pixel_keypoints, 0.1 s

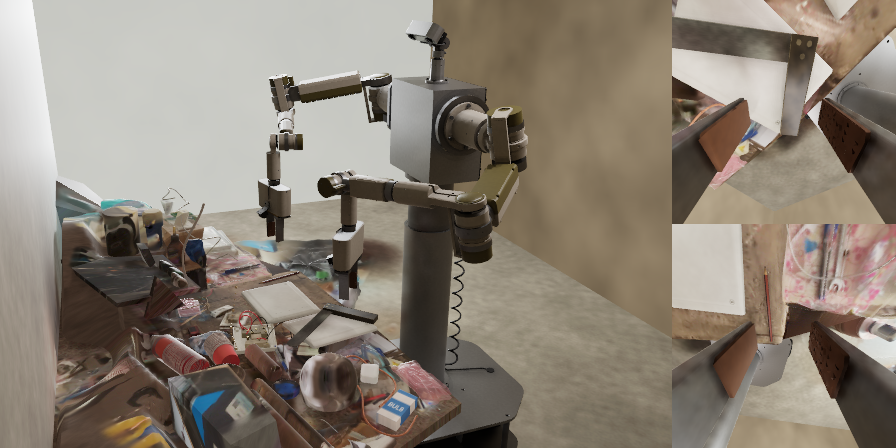R -191 35 2089, -1 94 34, -56 -29 78, 46. L 32 171 1745, 0 94 35, 31 -33 89, 63. Camera 893, 0 -94 -34

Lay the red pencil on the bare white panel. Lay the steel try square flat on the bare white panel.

R442486495448545497439537494 L510532509516586506504603511
